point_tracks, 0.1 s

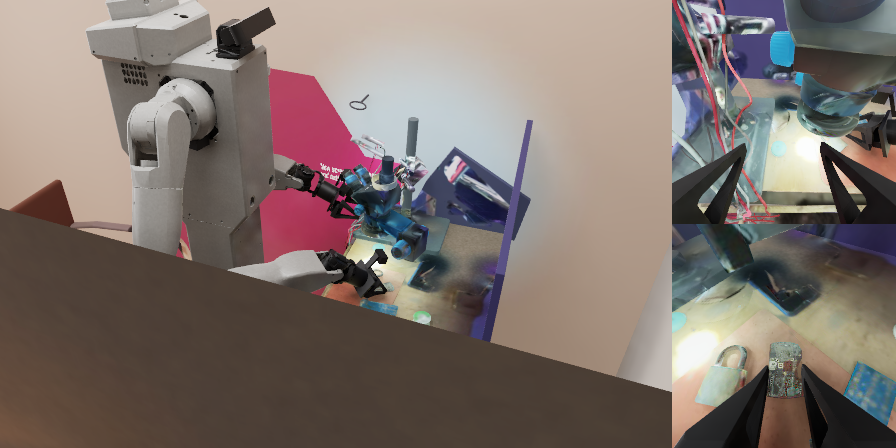R 133 188 1694, 69 35 63, 36 59 -72, 38. L 76 -47 1809, 87 48 -6, -34 50 -80, 89. Camera 1128, 0 -83 -56
0: (353.4, 275.0, 1.618)
1: (376.2, 280.2, 1.716)
2: (384.3, 293.3, 1.673)
10: (327.2, 191.6, 1.817)
11: (354.6, 217.8, 1.766)
12: (364.9, 201.3, 1.853)

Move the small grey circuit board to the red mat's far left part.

0: (353.4, 275.0, 1.620)
1: (377.5, 282.5, 1.710)
2: (383.1, 291.5, 1.681)
10: (327.4, 191.2, 1.814)
11: (354.9, 217.6, 1.763)
12: (365.1, 201.0, 1.850)
